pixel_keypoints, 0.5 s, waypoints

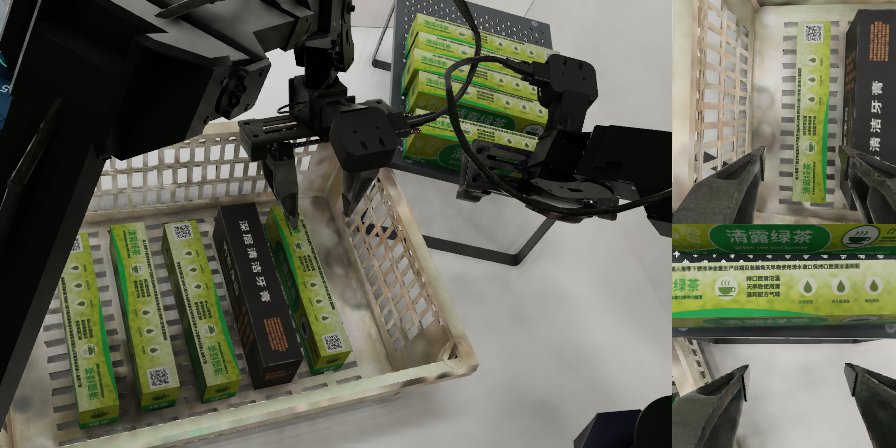R 171 -29 784, -17 9 98, 97 20 15, 69. L -16 -16 761, -2 83 56, -92 20 -33, 52. Camera 713, 26 -56 -78

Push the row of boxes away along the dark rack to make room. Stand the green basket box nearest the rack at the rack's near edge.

R709424505619435504697463505 L477329510443498508505482506
